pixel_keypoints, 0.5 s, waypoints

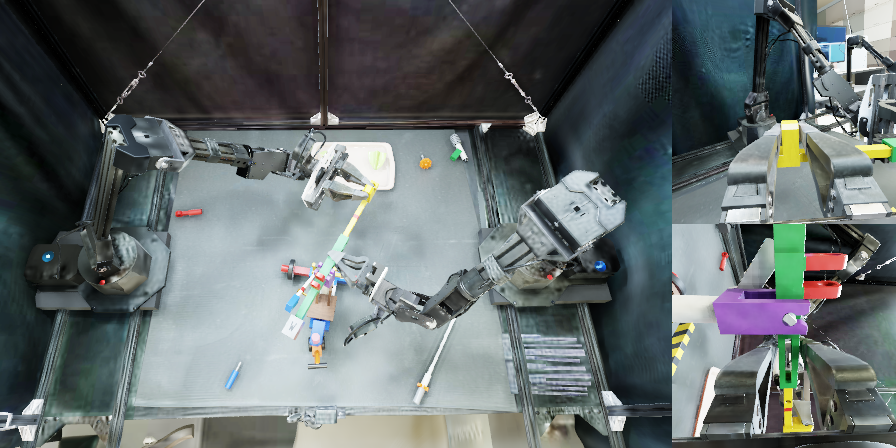R -4 65 837, -87 -46 19, -1 -37 -93, 18. L 63 -68 860, 85 32 -42, -47 82 -32, 16. Camera 974, 2 -41 -91

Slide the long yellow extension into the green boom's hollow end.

R551593500498551490498546510 L472452485519484487523472481
